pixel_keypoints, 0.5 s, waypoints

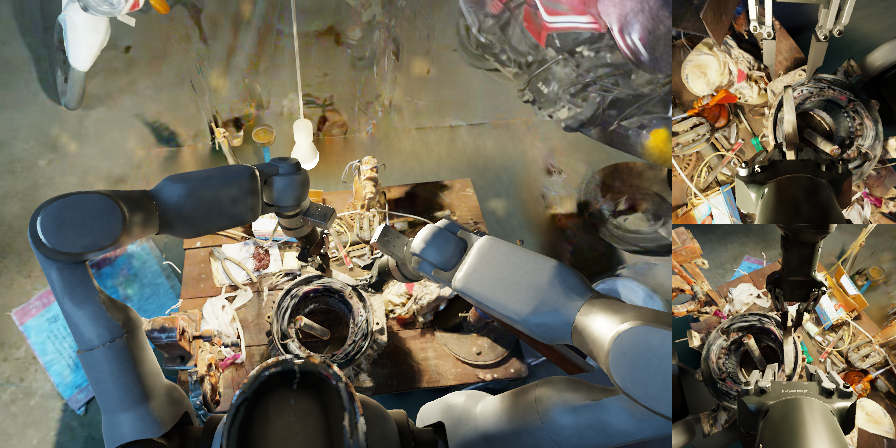R 52 116 972, -41 23 88, 45 -79 41, 41. L -24 109 1040, 27 61 75, -44 77 -47, 16. Camera 1217, 2 -46 -89

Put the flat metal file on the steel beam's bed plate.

R535571559505600552518564554 L474524500489573504491563497
